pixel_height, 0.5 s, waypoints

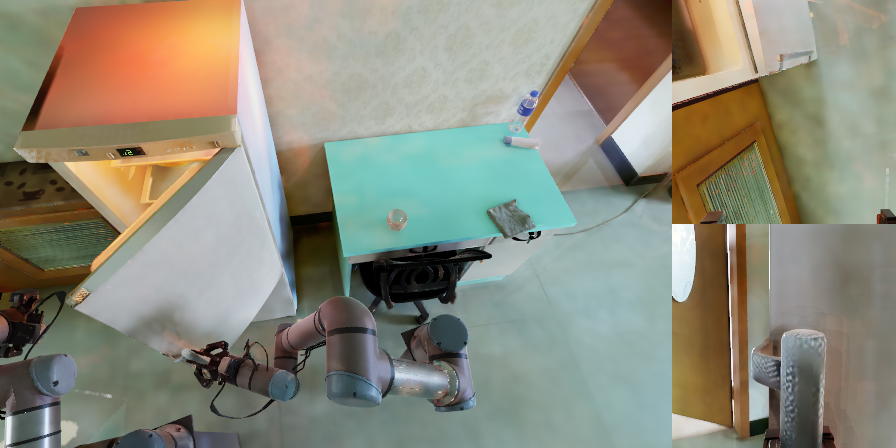R -424 1144 207, -94 20 29, 29 0 96, 24. L -748 907 256, -23 89 40, -16 37 -91, 87. Camera 1331, 0 86 50, 100 0 0

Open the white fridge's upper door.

R204362192500496500476 L035318424503489495500
